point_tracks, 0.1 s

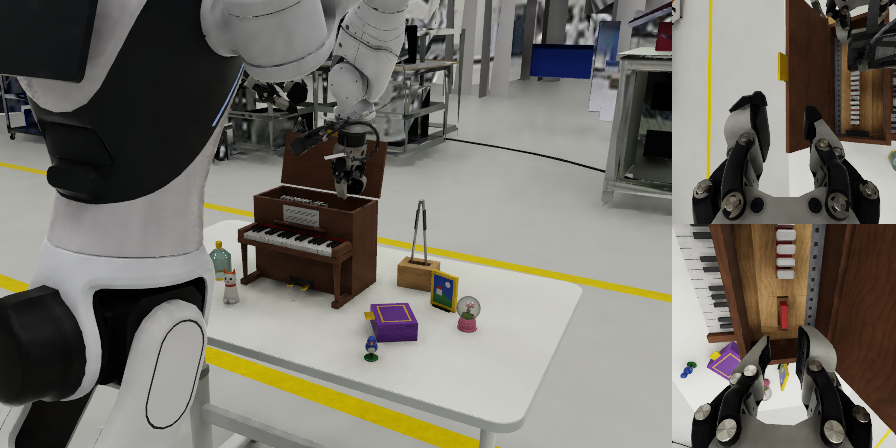R 21 -66 1329, -8 87 49, 51 -39 77, 25. L -85 -264 1394, 79 60 14, -44 71 -55, 33. Camera 565, 0 -95 -31
0: (351.4, 138.2, 1.270)
1: (340.4, 195.9, 1.312)
2: (351.3, 188.3, 1.346)
10: (252.3, 67.7, 1.377)
11: (291.0, 110.0, 1.379)
12: (302.5, 95.2, 1.409)

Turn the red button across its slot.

0: (351.3, 139.9, 1.272)
1: (340.3, 197.5, 1.314)
2: (351.7, 189.8, 1.349)
10: (252.3, 67.6, 1.377)
11: (290.9, 110.0, 1.379)
12: (302.6, 95.1, 1.409)
